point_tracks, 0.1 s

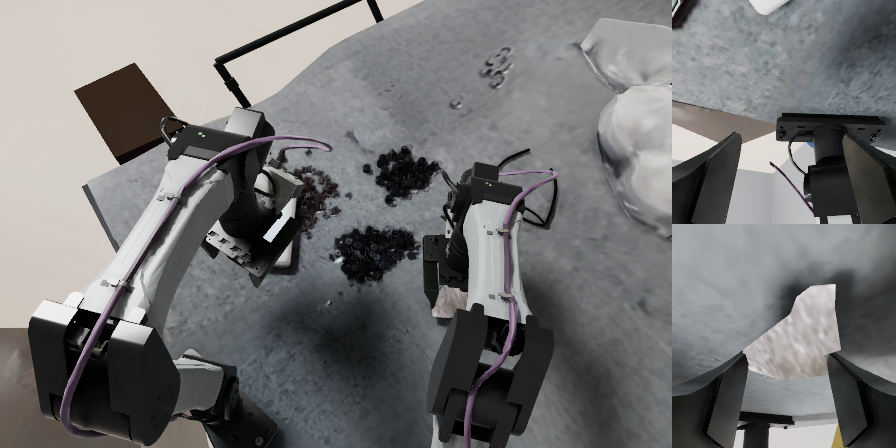R 202 132 806, 1 54 84, 100 6 -6, 65. L -151 60 715, 0 45 90, 83 50 -25, 82. Camera 814, 0 -43 -90
0: (468.4, 268.5, 0.705)
1: (428.0, 298.8, 0.808)
2: (477.6, 302.3, 0.803)
10: (220.1, 229.3, 0.607)
11: (263.9, 281.1, 0.702)
12: (212.1, 246.4, 0.727)

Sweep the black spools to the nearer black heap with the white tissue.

0: (468.1, 272.2, 0.713)
1: (428.1, 296.7, 0.820)
2: (473.6, 300.2, 0.817)
10: (220.2, 229.3, 0.607)
11: (264.0, 281.1, 0.702)
12: (212.2, 246.5, 0.728)
